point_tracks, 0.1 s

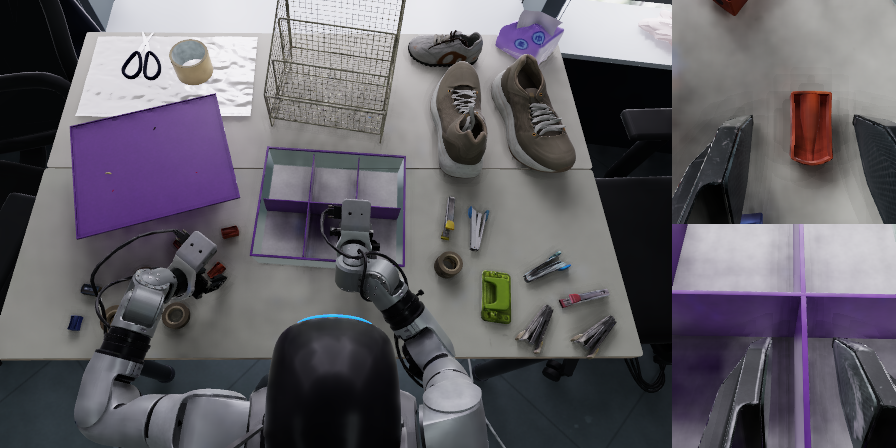R 38 -8 889, 6 -50 86, 100 7 -3, 27. L -237 90 876, 36 -9 93, 79 56 -26, 47. Camera 851, 1 -41 -91
0: (353.9, 253.9, 0.786)
1: (343.6, 218.8, 0.890)
2: (367.6, 220.6, 0.888)
10: (170.0, 283.5, 0.765)
11: (226.1, 280.8, 0.868)
12: (201.2, 260.7, 0.885)

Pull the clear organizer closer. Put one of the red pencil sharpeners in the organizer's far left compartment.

0: (353.8, 254.8, 0.788)
1: (350.4, 220.0, 0.892)
2: (360.5, 220.7, 0.891)
10: (171.2, 283.8, 0.767)
11: (219.0, 274.3, 0.876)
12: (210.5, 267.4, 0.882)
